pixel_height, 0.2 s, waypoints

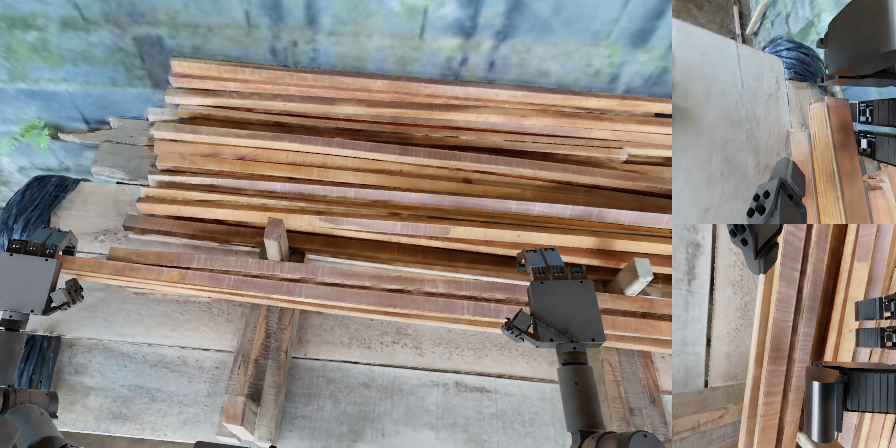R 346 849 337, -6 97 24, -53 17 -83, 99, tips -59 -40 149, -90 -151 147, -67 -173 144, -6 -90 63. L -550 923 445, 4 94 34, -32 -31 89, 41, tips -57 85 127, -63 132 123, -40 156 128, -11 105 32. Camera 1041, 0 86 51, 100 0 0

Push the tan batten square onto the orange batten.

R525308179507501496503i500500500m500500500r500500501 L067268118500500500501t500500500r500500500
